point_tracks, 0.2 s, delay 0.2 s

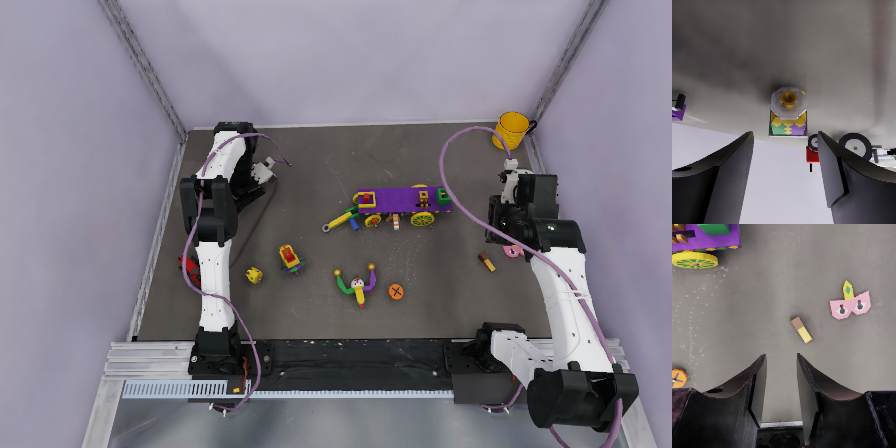R 363 16 860, 6 -15 99, 100 3 -6, 26. L -305 -48 1080, -20 64 74, 68 64 -36, 55. Camera 954, -4 -49 -87
0: (516.8, 241.1, 0.742)
1: (484.8, 230.5, 0.862)
2: (505.5, 231.1, 0.859)
10: (229.2, 176.9, 0.991)
11: (237.2, 215.7, 1.067)
12: (222.1, 199.3, 1.094)

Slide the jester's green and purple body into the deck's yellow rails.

0: (516.8, 241.1, 0.742)
1: (485.0, 230.5, 0.862)
2: (505.3, 231.1, 0.859)
10: (232.8, 184.8, 1.020)
11: (240.0, 222.7, 1.093)
12: (225.4, 206.6, 1.122)
